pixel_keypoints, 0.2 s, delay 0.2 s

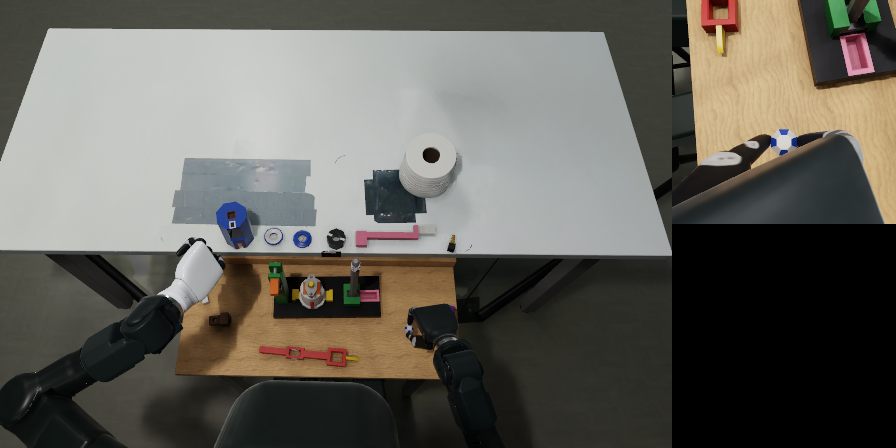R 167 242 1156, -49 31 82, 16 -89 43, 19, tips -18 94 192, -10 130 185, -19 101 133, -40 110 125, -61 122 120. L -282 90 1034, -21 17 96, 78 -57 28, 25, tips 61 96 162, 53 155 157, 50 112 118, 72 114 107, 94 120 97. Camera 1145, 0 -44 -90

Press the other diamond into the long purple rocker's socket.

R627629501591646506592634499t500500500 L362556500375554501354575499t500500500i500499500m500500500r500500500
